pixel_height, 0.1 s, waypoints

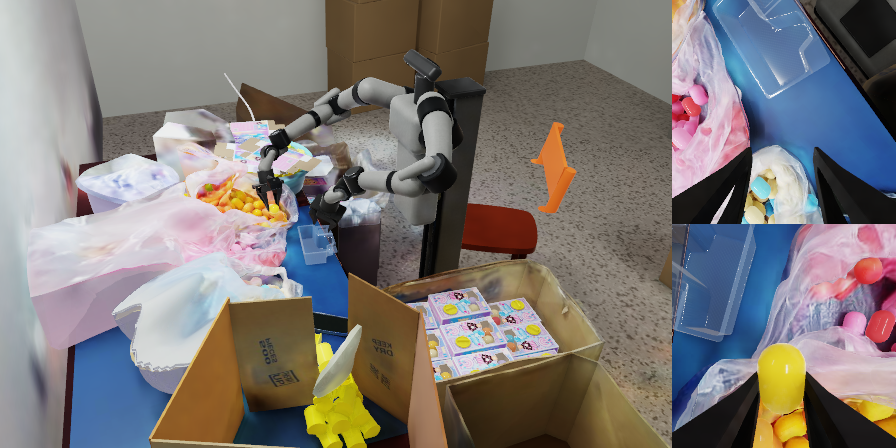R -223 1155 1791, 18 90 -40, -91 0 -42, 31. L -43 1098 1597, -23 94 23, 88 30 -36, 48. Camera 1296, 0 56 83, 100 0 0

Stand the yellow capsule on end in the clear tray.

R276209139492500497493 L319224197502510506499
